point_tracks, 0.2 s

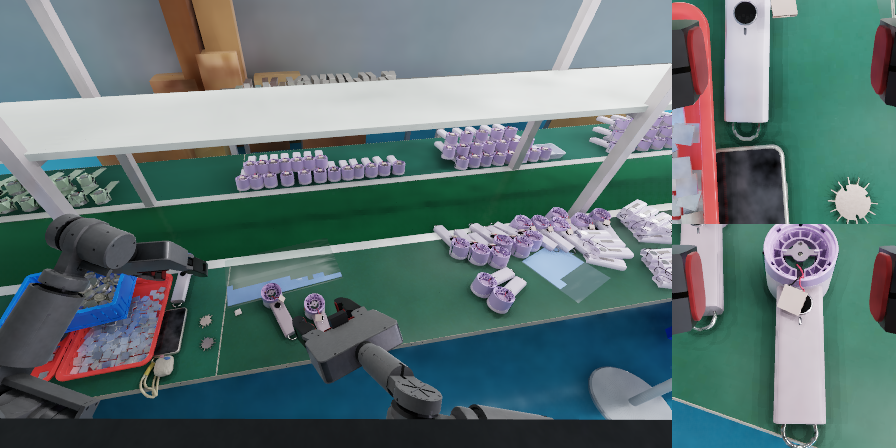R -44 255 814, -34 4 94, 89 -30 34, 106. L -486 153 915, -7 31 95, 100 -3 9, 106. Base. Camera 847, 0 -74 -68
0: (334.7, 327.1, 0.701)
1: (299.3, 324.2, 0.793)
2: (340.1, 305.8, 0.835)
10: (163.4, 265.9, 0.801)
11: (202.8, 271.5, 0.920)
12: (161.3, 273.3, 0.909)
base: (0.000, 0.000, 0.000)

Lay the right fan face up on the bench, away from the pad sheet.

0: (337.7, 324.0, 0.724)
1: (303.8, 321.2, 0.817)
2: (343.6, 303.8, 0.857)
10: (163.4, 265.9, 0.801)
11: (202.8, 271.5, 0.920)
12: (161.3, 273.4, 0.909)
base: (0.000, 0.000, 0.001)
